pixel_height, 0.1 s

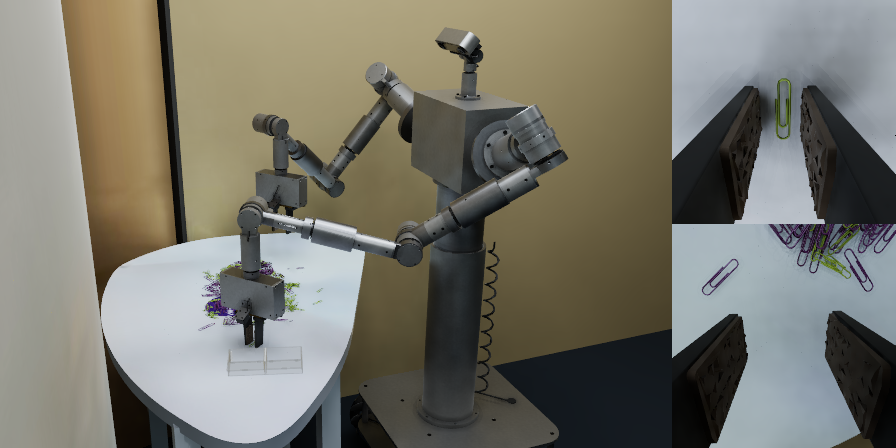R -157 731 1973, -1 100 0, -87 -1 50, 39. L -190 827 1482, 0 100 0, -87 0 50, 19. Camera 839, 0 34 94, 100 0 0

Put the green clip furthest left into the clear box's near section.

R282227108500500500501 L254340012500500500494
